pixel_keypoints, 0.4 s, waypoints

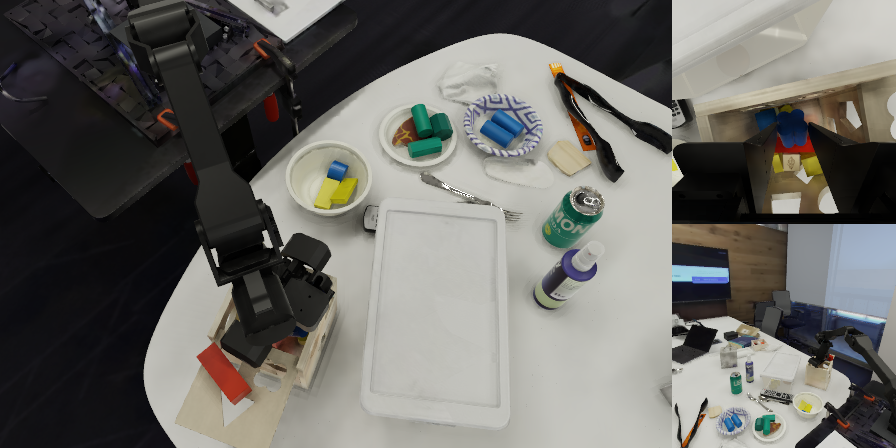R -60 136 766, 27 54 80, -51 78 -35, 35. Camera 845, 0 -47 -88

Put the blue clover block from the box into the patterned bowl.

R410503364460556380439603379
